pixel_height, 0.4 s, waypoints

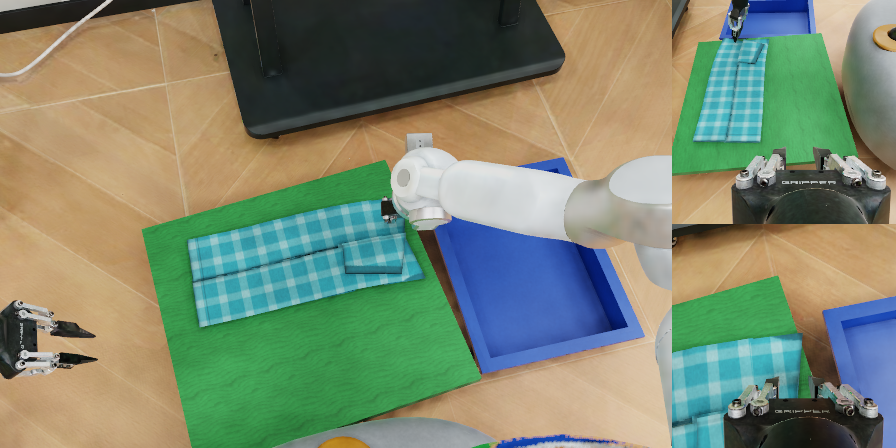R 119 1090 589, -2 95 31, 100 1 3, 32. L -326 877 282, 62 77 15, 23 0 -97, 31. Camera 1208, 0 88 47, 100 0 0

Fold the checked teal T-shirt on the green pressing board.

R403220116500500500499 L083350332500500499501
